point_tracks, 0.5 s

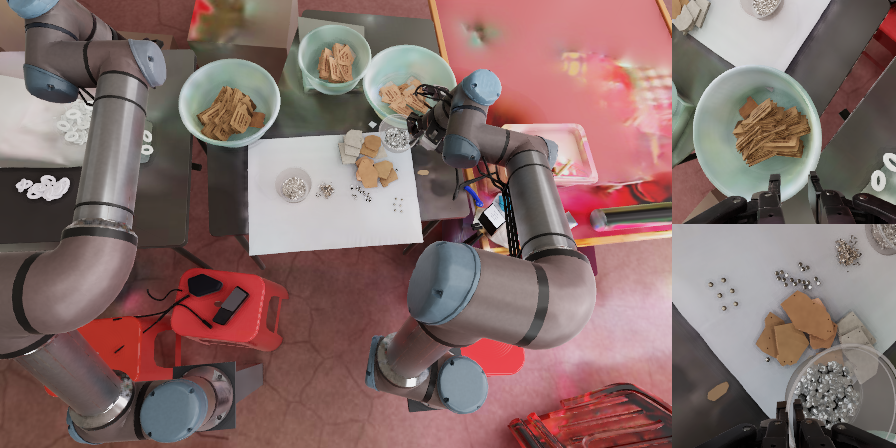R 221 -233 1074, -25 15 96, -80 -59 -12, 7. L -441 -352 928, 19 7 98, -74 67 9, 25. Camera 1108, 4 -30 -95
0: (436.6, 124.0, 0.960)
1: (418.6, 144.0, 1.076)
2: (411.3, 138.0, 1.073)
10: (116.7, 53.8, 0.811)
11: (147.6, 85.4, 0.931)
12: (160.4, 72.3, 0.926)

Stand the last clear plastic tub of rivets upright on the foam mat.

0: (357.4, 135.8, 1.025)
1: (348.0, 153.2, 1.141)
2: (342.6, 149.1, 1.139)
10: (116.6, 53.8, 0.811)
11: (147.6, 85.4, 0.931)
12: (160.3, 72.3, 0.926)
